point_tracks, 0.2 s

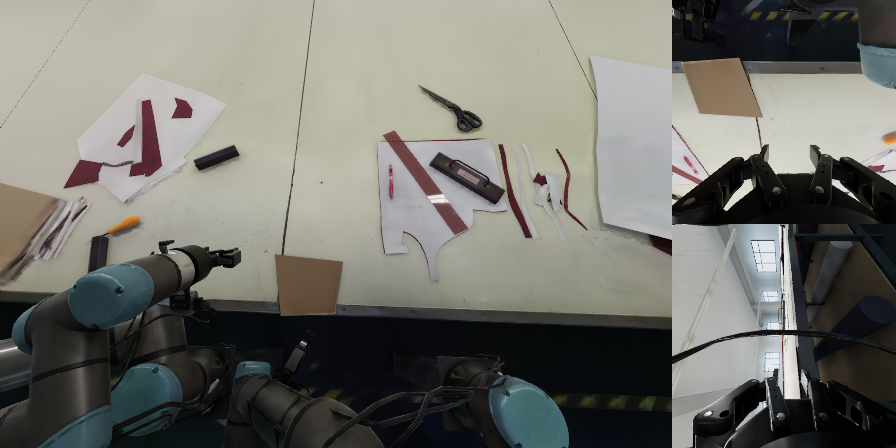R -75 302 708, 46 -82 36, -3 39 92, 40. L -280 68 637, 3 -9 100, -100 -3 3, 68. Camera 794, -1 -39 -92
0: (285.3, 381.2, 0.665)
1: (307.8, 335.7, 0.680)
2: (309.2, 335.5, 0.736)
10: (192.9, 263.4, 0.518)
11: (203.7, 251.2, 0.639)
12: (239.1, 252.3, 0.636)

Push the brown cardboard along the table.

0: (283.3, 389.6, 0.646)
1: (306.1, 342.8, 0.649)
2: (308.3, 341.6, 0.729)
10: (192.9, 263.4, 0.518)
11: (203.8, 251.1, 0.638)
12: (239.0, 252.3, 0.636)
